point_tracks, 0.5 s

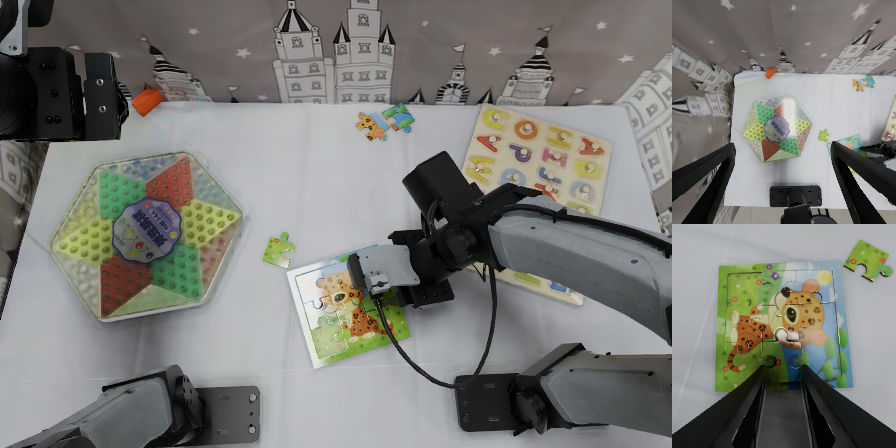R 70 93 675, -50 45 74, -29 -89 35, 38. L -249 -106 432, -3 -13 99, 100 -4 2, 98. Camera 684, 1 -35 -94
0: (440.7, 255.1, 0.586)
1: (391.9, 308.4, 0.665)
2: (378.8, 270.3, 0.685)
10: (-34.9, 88.1, 0.313)
11: (128.6, 106.3, 0.433)
12: (-2.5, 110.6, 0.431)

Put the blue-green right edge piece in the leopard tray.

0: (440.6, 256.0, 0.586)
1: (393.4, 313.9, 0.662)
2: (377.2, 267.0, 0.687)
10: (-35.1, 88.2, 0.313)
11: (128.5, 106.2, 0.433)
12: (-2.6, 110.6, 0.430)
